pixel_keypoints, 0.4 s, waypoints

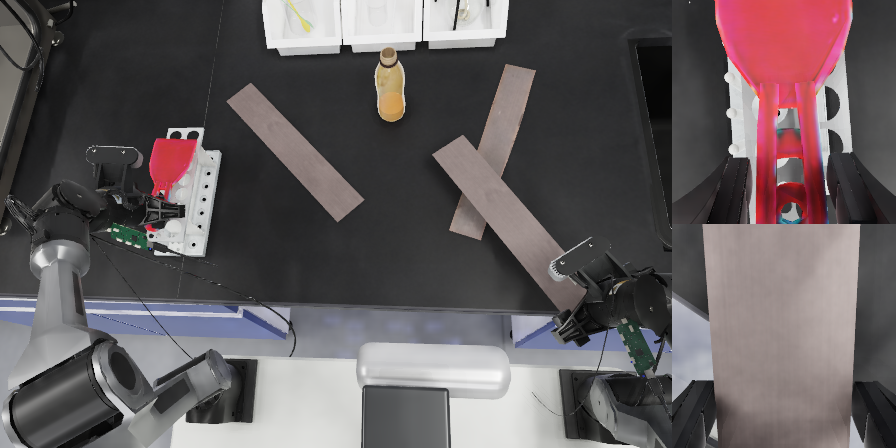R 368 122 733, 4 20 98, 83 -55 7, 64. L -297 -28 810, 16 -7 98, 99 7 -15, 35. Camera 834, -14 -35 -93

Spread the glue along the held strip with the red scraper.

R789617498735635500758611496 L282486527329478527318478520
